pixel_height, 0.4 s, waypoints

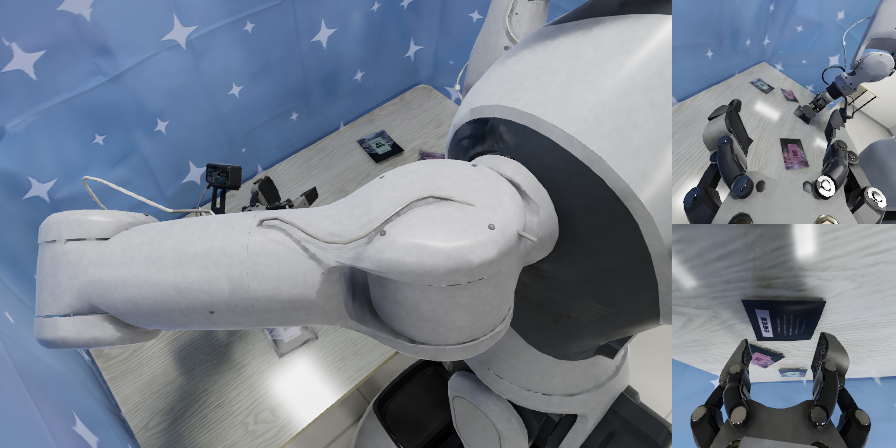R 228 798 644, -10 98 19, -89 0 -45, 78. L -71 653 546, 59 0 81, 70 -49 -52, 93. Camera 833, 0 81 59, 100 0 0

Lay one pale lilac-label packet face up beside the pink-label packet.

R445192059483499491526 L310206179499500499499
